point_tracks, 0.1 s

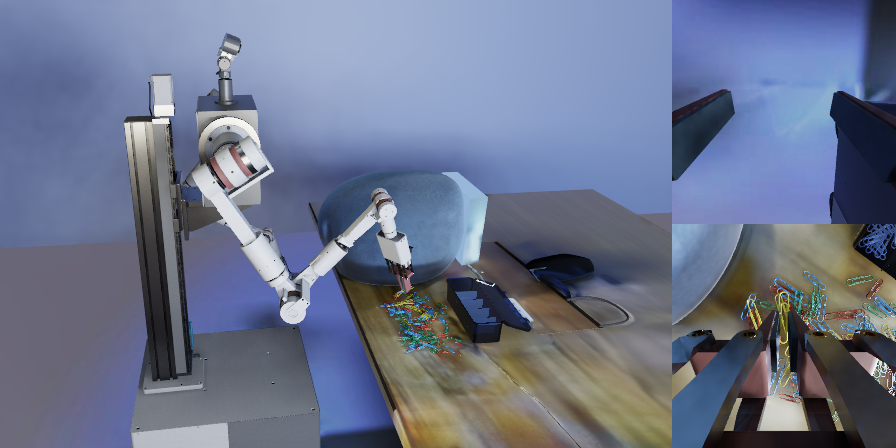R 201 179 1918, 27 79 55, 66 26 -70, 7. L -169 313 2667, 30 88 38, 18 34 -92, 78. Base. Camera 873, 0 -94 -34
0: (396.3, 253.9, 1.852)
1: (402.0, 284.1, 1.927)
2: (408.8, 287.1, 1.908)
10: (284.5, 276.4, 2.622)
11: (295.7, 307.0, 2.622)
12: (292.8, 296.2, 2.712)
base: (0.000, 0.000, 0.000)

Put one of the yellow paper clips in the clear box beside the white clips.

0: (401.4, 253.4, 1.848)
1: (407.0, 284.6, 1.920)
2: (412.1, 286.9, 1.906)
10: (284.5, 276.4, 2.622)
11: (295.8, 307.0, 2.622)
12: (292.8, 296.2, 2.712)
